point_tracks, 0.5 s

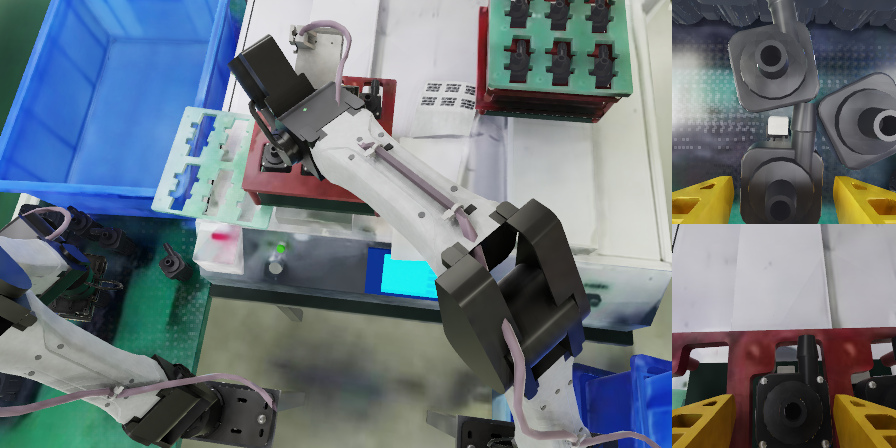R -18 -182 681, 13 -44 89, 99 11 -9, 49. L -450 120 839, -36 28 89, 8 -94 33, 50. Camera 880, -6 -33 -94
0: (308.0, 118.0, 0.575)
1: (299.5, 95.3, 0.684)
2: (347.1, 99.7, 0.678)
10: (74.0, 279.4, 0.733)
11: (87.7, 272.5, 0.851)
12: (77.4, 311.2, 0.828)

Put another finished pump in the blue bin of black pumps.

0: (310.2, 120.7, 0.584)
1: (302.7, 99.6, 0.695)
2: (349.6, 103.7, 0.688)
10: (73.4, 279.4, 0.735)
11: (86.3, 273.1, 0.852)
12: (76.6, 311.5, 0.829)
